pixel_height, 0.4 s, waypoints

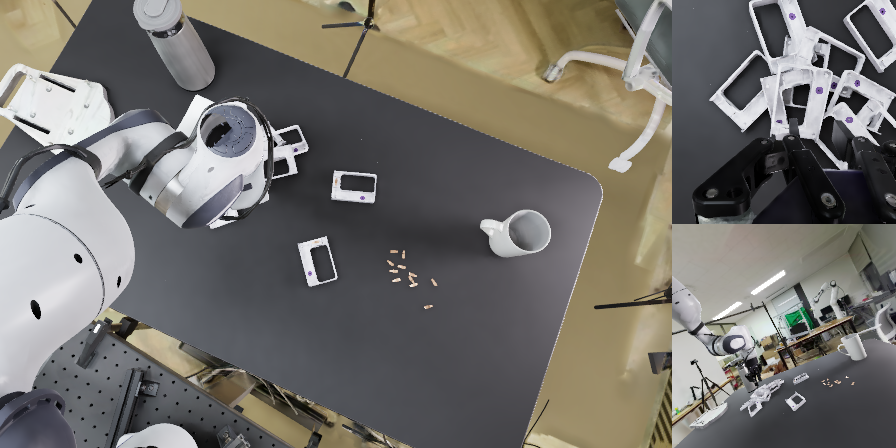R -191 853 283, -17 97 17, 47 -7 88, 37. Camera 964, 0 98 20, 100 0 0

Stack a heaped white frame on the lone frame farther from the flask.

R234162102499510502501
